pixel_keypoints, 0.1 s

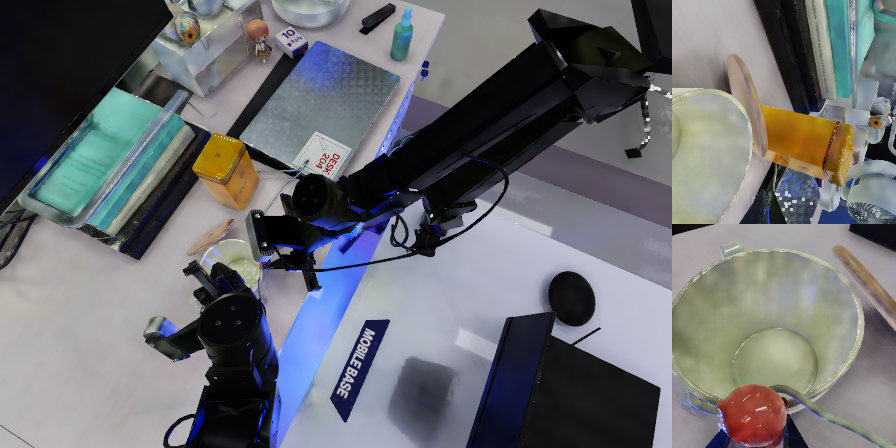R -117 61 555, -78 45 43, -31 -88 36, 20. L -175 67 480, -48 -52 71, -27 -69 -68, 0. Camera 823, 0 -35 -94

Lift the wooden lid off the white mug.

R484505501433560508431544494 L401649493377553495388573511
